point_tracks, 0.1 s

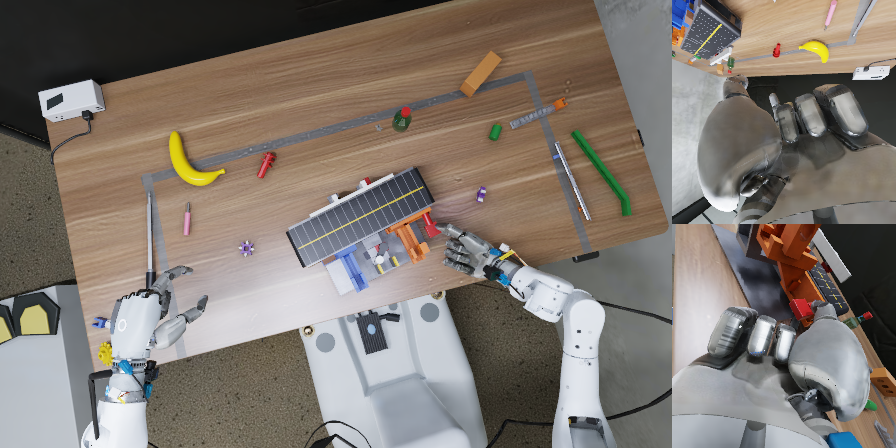R 237 10 1070, -94 -33 -3, 8 -15 -99, 29, tips -62 -145 230, -60 -182 229, -28 -145 132, -7 -147 129, 13 -153 122. L -266 119 854, 45 -31 84, -48 -87 -7, 46, tips -71 140 219, -72 197 221, -33 152 123, -12 154 120, 8 159 113. Camera 1133, 0 -11 -99
0: (484.2, 245.1, 1.073)
1: (433.6, 229.7, 1.094)
2: (439.8, 226.8, 1.046)
3: (-0.062, -0.145, 0.230)
4: (-0.060, -0.182, 0.229)
5: (-0.028, -0.145, 0.132)
6: (-0.007, -0.147, 0.129)
7: (0.013, -0.153, 0.122)
10: (143.6, 318.2, 0.753)
11: (185.9, 272.0, 0.852)
12: (203.5, 302.1, 0.856)
13: (-0.071, 0.140, 0.219)
14: (-0.072, 0.197, 0.221)
15: (-0.033, 0.152, 0.123)
16: (-0.012, 0.154, 0.120)
17: (0.008, 0.159, 0.113)

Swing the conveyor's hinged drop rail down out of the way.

0: (487.0, 244.0, 1.073)
1: (436.2, 228.5, 1.095)
2: (442.9, 225.5, 1.044)
4: (-0.060, -0.181, 0.229)
10: (143.6, 318.1, 0.753)
11: (185.7, 271.5, 0.851)
12: (203.7, 302.5, 0.856)
14: (-0.071, 0.196, 0.220)
